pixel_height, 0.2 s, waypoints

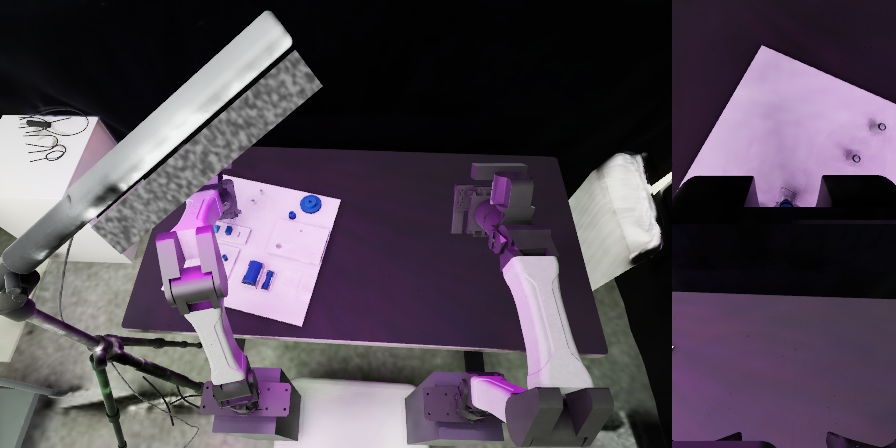R 282 759 440, 0 66 75, 100 0 -1, 73. L -311 960 577, -11 84 53, 98 1 20, 10. Camera 998, -2 87 50, 100 2 0

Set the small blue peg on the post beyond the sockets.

L230215034496499499490
